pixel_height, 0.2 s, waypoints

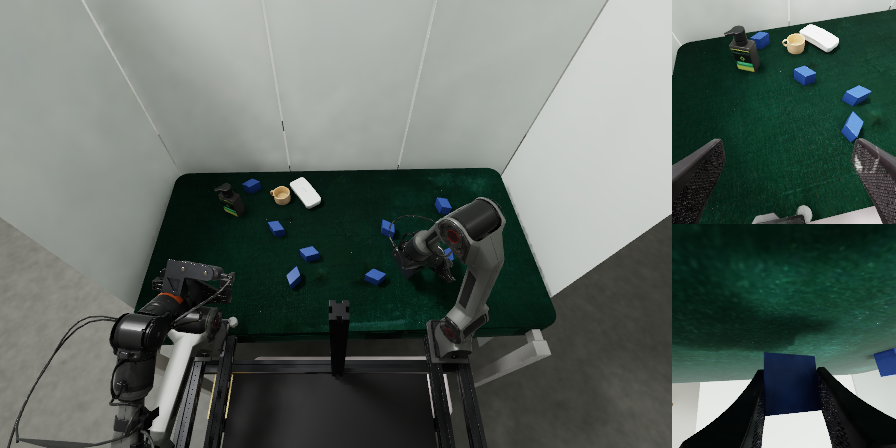R 325 890 473, 61 72 33, -41 -6 91, 37. L -289 694 329, 12 61 79, 98 4 -18, 100. Camera 941, 0 83 56, 100 0 0

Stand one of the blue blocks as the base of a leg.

R437248094526508515489 L209274246
